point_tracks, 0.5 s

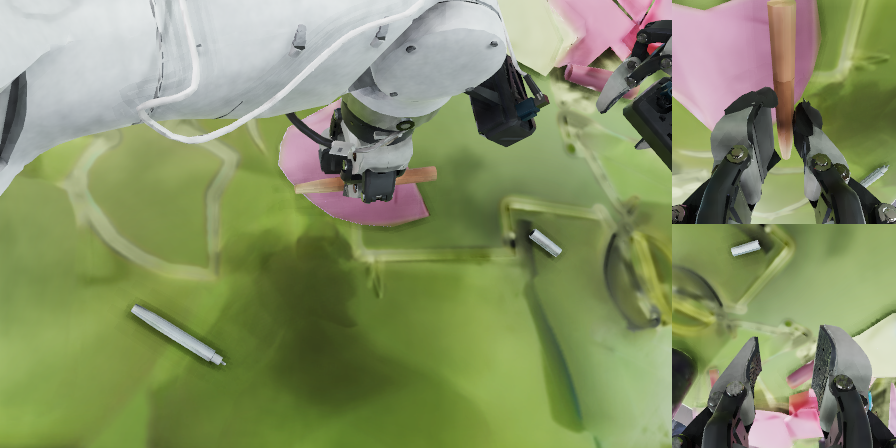R 240 -86 723, -46 41 79, -64 -77 2, 38. L 17 -37 729, -13 38 92, 18 92 -36, 10. Camera 699, 28 -28 -92
0: (748.8, 35.0, 0.629)
1: (650.7, 146.8, 0.723)
2: (604.5, 92.6, 0.724)
10: (382.0, 106.5, 0.619)
11: (360.1, 195.7, 0.724)
12: (353.3, 162.9, 0.734)

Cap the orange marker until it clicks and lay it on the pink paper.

0: (752.4, 34.3, 0.630)
1: (655.8, 147.3, 0.723)
2: (609.3, 93.4, 0.725)
10: (400.4, 131.8, 0.644)
11: (349.9, 195.9, 0.751)
12: (352.4, 174.4, 0.757)
